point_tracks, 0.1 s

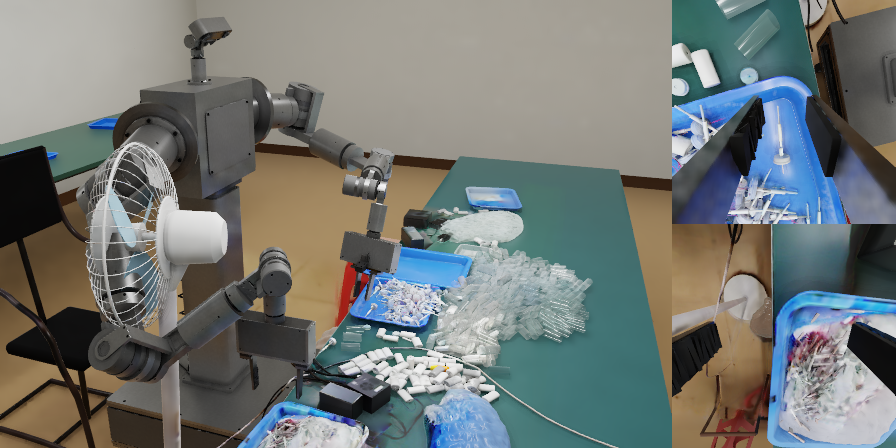R -129 356 1408, -1 94 34, 95 11 -29, 96. L 74 200 1842, -18 98 11, -83 -21 51, 30. Camera 900, 0 -94 -34
0: (275.7, 338.7, 1.367)
1: (252.8, 382.4, 1.425)
2: (301.8, 392.3, 1.391)
10: (370.0, 253.3, 1.829)
11: (354.6, 291.9, 1.855)
12: (369.5, 296.6, 1.829)

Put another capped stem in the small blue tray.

10: (359.0, 268.7, 1.792)
11: (338.4, 307.5, 1.796)
12: (352.5, 312.7, 1.770)
